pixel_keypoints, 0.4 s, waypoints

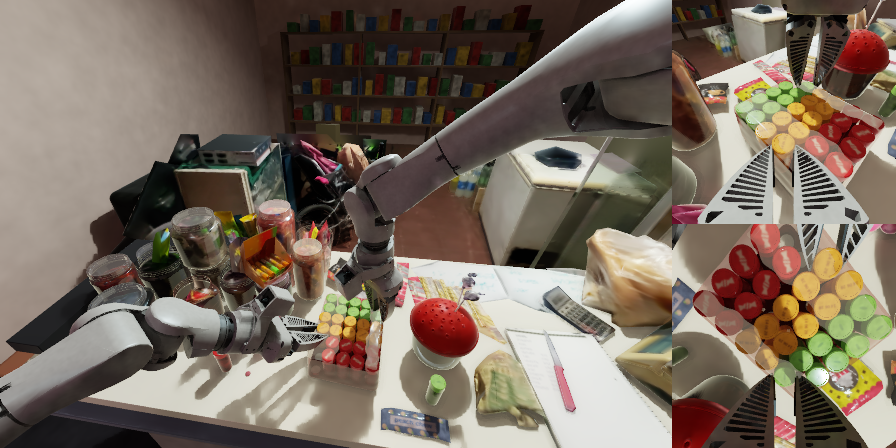R 109 218 670, 15 77 62, -55 -45 70, 25. L -42 258 639, 63 30 72, 57 44 -69, 25. Base. Camera 627, 0 -84 -54

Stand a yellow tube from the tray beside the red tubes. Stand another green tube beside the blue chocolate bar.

R541585498549639503539623495 L443659503487670507479653499 B500500500
